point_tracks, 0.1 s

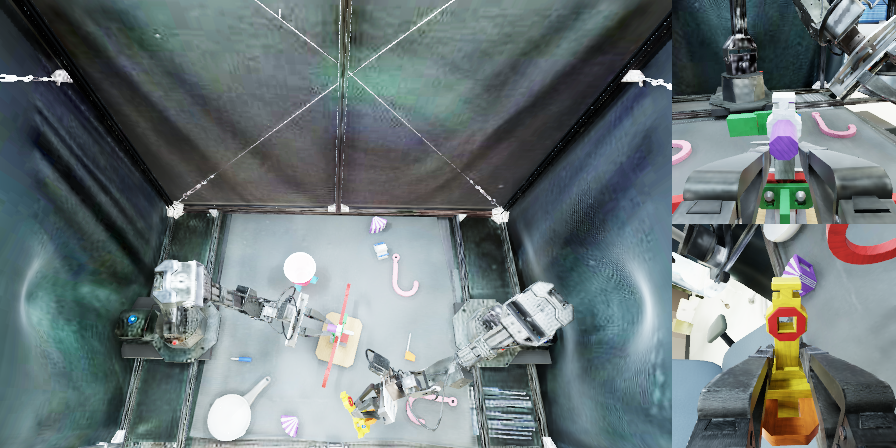R 51 486 991, -86 44 26, 17 -24 96, 18. L -18 299 1084, 97 23 -8, -25 87 -42, 19. Camera 1240, 1 -44 -90
0: (396.9, 394.8, 0.959)
1: (354.7, 414.8, 0.973)
2: (356.4, 404.7, 1.009)
10: (289.5, 317.7, 1.094)
11: (327.9, 335.2, 1.076)
12: (331.4, 321.6, 1.092)

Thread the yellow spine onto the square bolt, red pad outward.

0: (401.7, 387.4, 0.976)
1: (358.0, 400.1, 0.994)
2: (358.5, 394.2, 1.013)
10: (289.5, 316.6, 1.095)
11: (328.6, 331.2, 1.080)
12: (330.9, 322.1, 1.092)
